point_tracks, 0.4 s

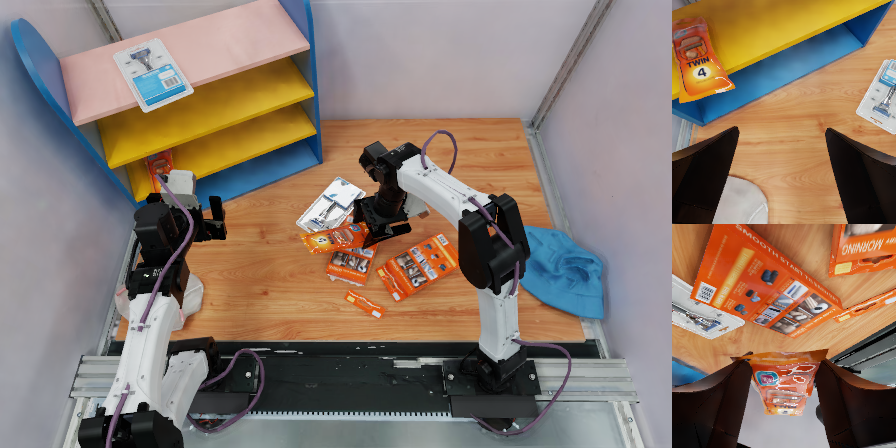R 66 21 973, -13 56 82, 34 80 -49, 63. L -294 -28 883, 4 -64 77, 100 5 -2, 90. Camera 961, -3 -50 -86
0: (374.0, 202.7, 0.875)
1: (357.2, 218.9, 0.994)
2: (370.1, 247.2, 0.953)
10: (182.6, 248.7, 0.791)
11: (226.0, 212.1, 0.883)
12: (176.0, 209.8, 0.884)

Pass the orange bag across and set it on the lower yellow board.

0: (374.0, 202.7, 0.875)
1: (360.3, 225.6, 0.984)
2: (366.8, 240.0, 0.963)
10: (213.0, 252.8, 0.804)
11: (276.4, 249.4, 0.866)
12: (245.6, 216.6, 0.905)
